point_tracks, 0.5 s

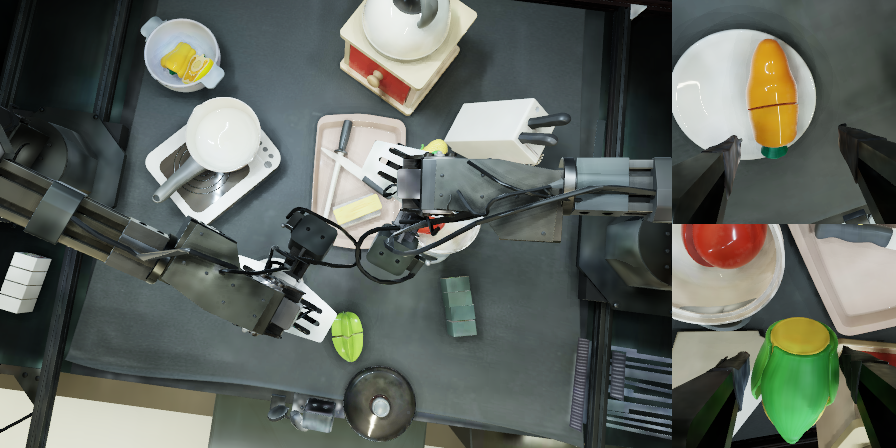R 121 -66 596, 12 -11 99, -89 -45 6, 47. L -77 112 635, 1 13 99, 87 49 -7, 52. Camera 709, 0 -12 -99
0: (431.6, 176.8, 0.478)
1: (445.3, 187.1, 0.594)
2: (401.5, 165.5, 0.598)
10: (271.0, 304.7, 0.516)
11: (304.8, 312.6, 0.632)
12: (262.8, 287.9, 0.637)

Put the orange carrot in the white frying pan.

0: (431.6, 176.8, 0.478)
1: (443.3, 186.1, 0.594)
2: (403.7, 166.5, 0.598)
10: (270.5, 303.1, 0.527)
11: (301.5, 310.0, 0.645)
12: (260.0, 285.9, 0.648)
